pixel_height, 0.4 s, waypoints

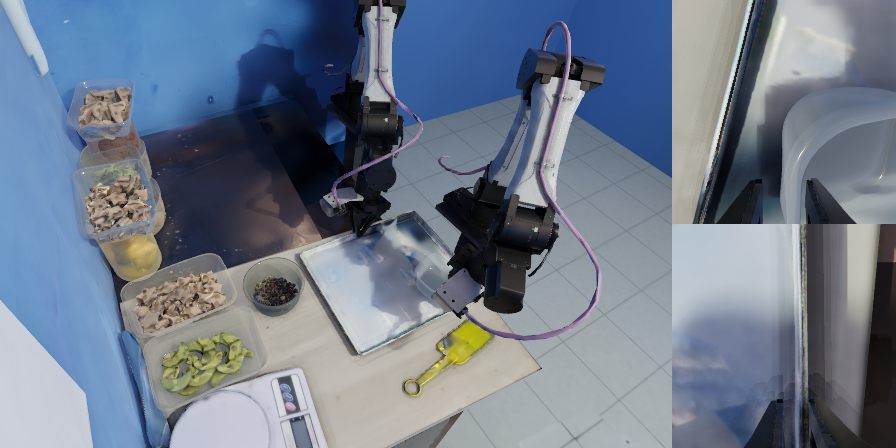R 87 711 638, -13 94 -32, -46 23 86, 11. L 274 699 478, -20 96 20, -69 -29 66, 18. Camera 736, 4 74 68, 100 -5 0

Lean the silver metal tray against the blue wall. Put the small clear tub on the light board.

R358229023501500500489 L457288039501500499485
